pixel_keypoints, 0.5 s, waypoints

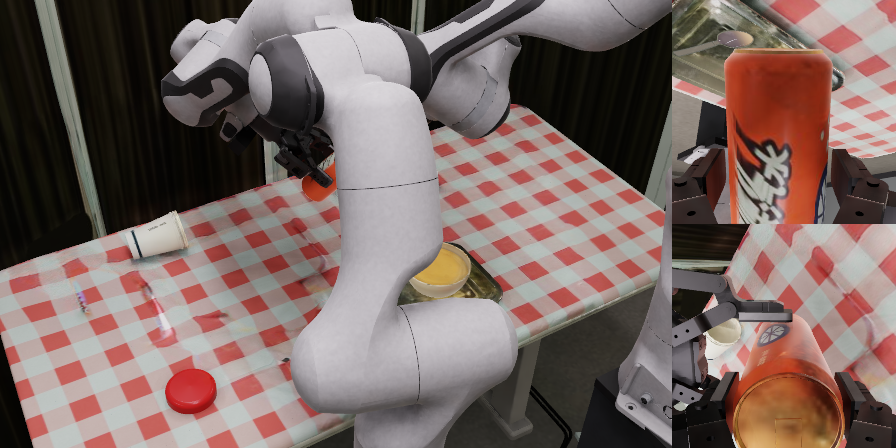R 40 -123 1431, -61 47 63, 73 64 23, 51. L -10 -96 1472, 73 64 22, 30 -60 74, 58. Camera 1059, 0 -78 -63

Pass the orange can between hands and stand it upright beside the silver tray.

R572330498518380501531398495 L426327494488374501468422487
